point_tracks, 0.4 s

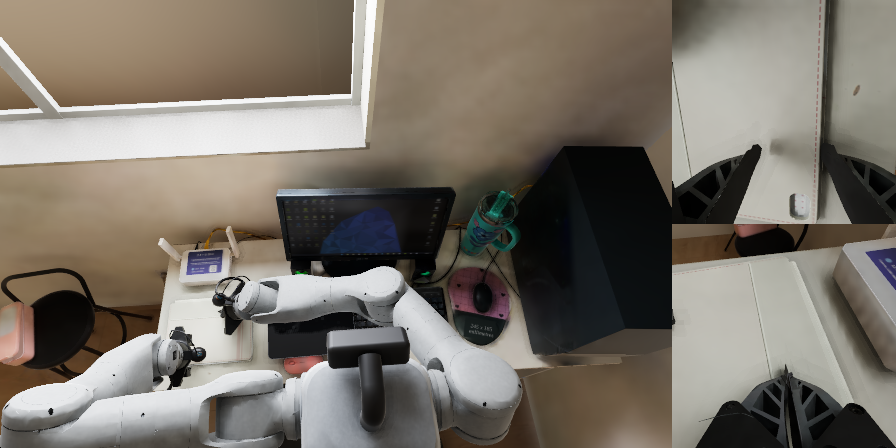R -344 263 1170, -61 28 74, 18 -87 47, 0. L -413 372 1112, -1 28 96, 7 96 -28, 57. Camera 1176, -1 -48 -88
0: (238.6, 307.0, 1.081)
1: (220.6, 314.9, 1.166)
2: (222.7, 308.4, 1.175)
10: (175.3, 356.0, 0.996)
11: (190.9, 368.4, 1.101)
12: (191.8, 340.3, 1.122)

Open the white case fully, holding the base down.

0: (240.9, 309.4, 1.086)
1: (223.8, 318.1, 1.172)
2: (225.8, 311.6, 1.181)
10: (173.5, 353.2, 0.985)
11: (189.8, 363.1, 1.093)
12: (190.3, 335.4, 1.110)
